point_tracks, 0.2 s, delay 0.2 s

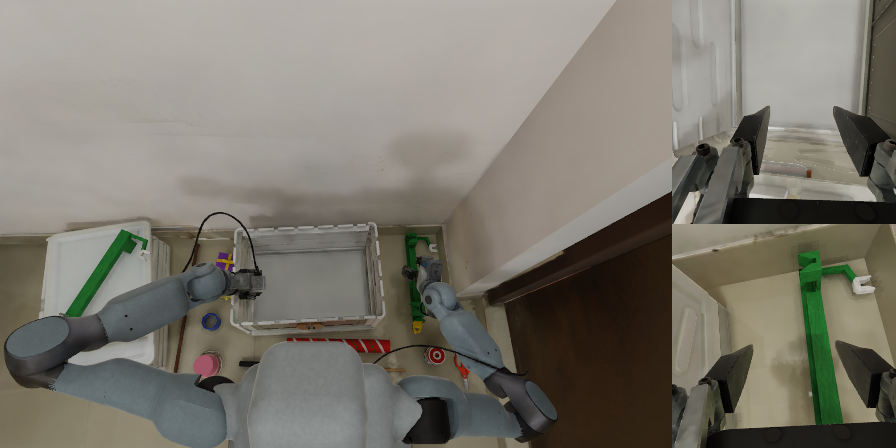R 291 161 1419, -6 -20 98, 99 9 8, 69. L -253 202 1253, 28 17 94, 7 98 -20, 50. Camera 1568, 2 -37 -93
0: (422.5, 277.7, 1.302)
1: (401.8, 266.0, 1.416)
2: (425.0, 267.9, 1.423)
10: (241.1, 284.0, 1.140)
11: (260.2, 295.5, 1.247)
12: (259.6, 274.1, 1.260)

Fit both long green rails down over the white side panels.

0: (422.9, 277.7, 1.350)
1: (403.1, 270.4, 1.468)
2: (426.1, 271.7, 1.472)
10: (226.9, 288.3, 1.133)
11: (245.3, 294.8, 1.248)
12: (243.8, 273.6, 1.253)
